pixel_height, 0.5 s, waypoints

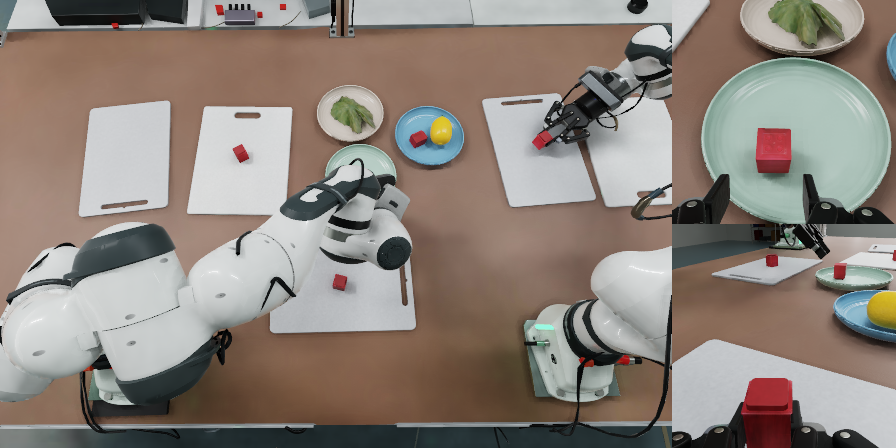R 586 984 632, -78 40 -48, -52 0 85, 32. L 54 965 443, -13 74 66, 98 0 19, 55. Camera 1038, -1 93 36, 100 1 0

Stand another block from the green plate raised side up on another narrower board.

R541142025500500500468 L358192044500500500501
